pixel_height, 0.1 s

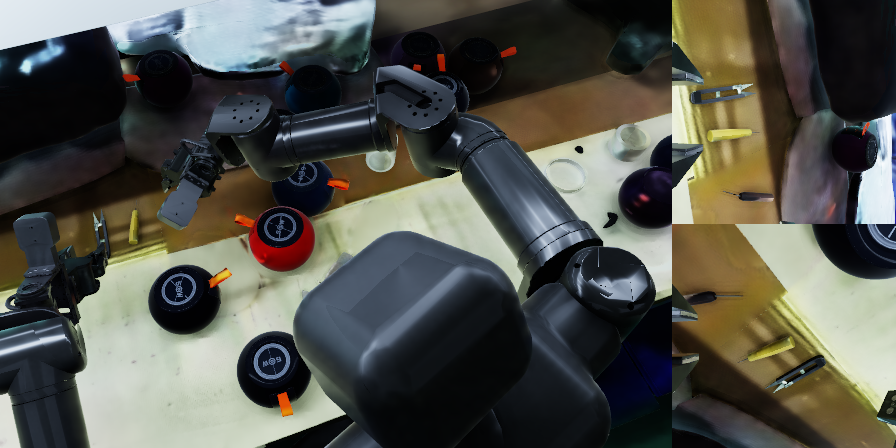R -303 884 586, -53 83 17, -79 -55 26, 25. L -438 871 443, -11 61 78, 99 0 13, 45. Camera 1020, 0 87 50, 100 0 0

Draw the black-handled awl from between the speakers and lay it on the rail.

done
